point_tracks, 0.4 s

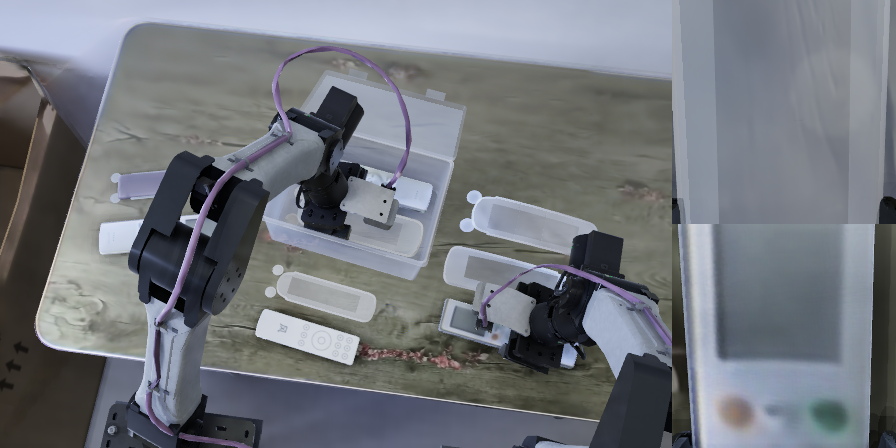R 254 157 936, -29 26 92, 29 -89 35, 59. L 18 -9 999, 30 42 86, -29 89 -34, 60. Camera 949, 0 -36 -93
0: (560.4, 321.9, 0.825)
1: (504.8, 358.0, 0.922)
2: (515.7, 306.8, 0.950)
10: (323.4, 180.9, 0.897)
11: (340.3, 241.3, 0.986)
12: (354.7, 195.4, 1.013)

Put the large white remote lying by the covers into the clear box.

0: (560.5, 321.5, 0.823)
1: (506.3, 350.5, 0.924)
2: (514.2, 313.1, 0.944)
10: (322.6, 172.8, 0.873)
11: (338.6, 237.9, 0.961)
12: (355.0, 185.9, 0.991)
